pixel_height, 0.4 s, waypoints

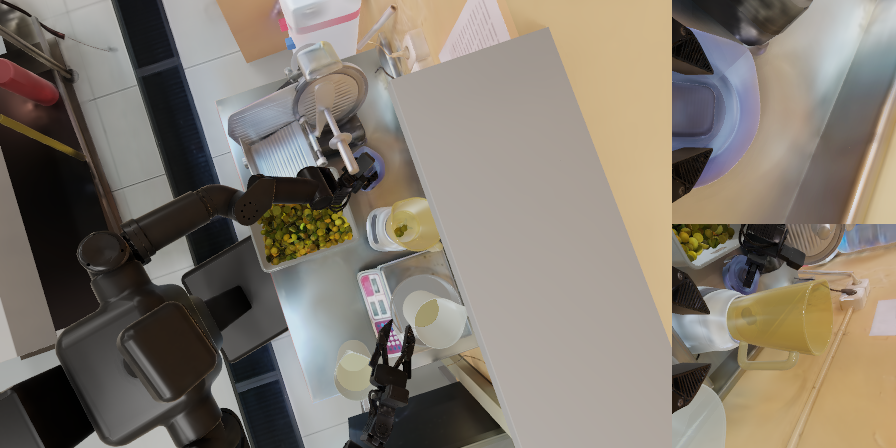R 165 962 -226, 29 47 84, 95 -1 -32, 42. L 112 1307 276, 42 78 46, 74 0 -67, 64. Camera 1362, 0 100 5, 100 0 0

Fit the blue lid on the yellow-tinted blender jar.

R399326400500501501501 L367168055500501500469
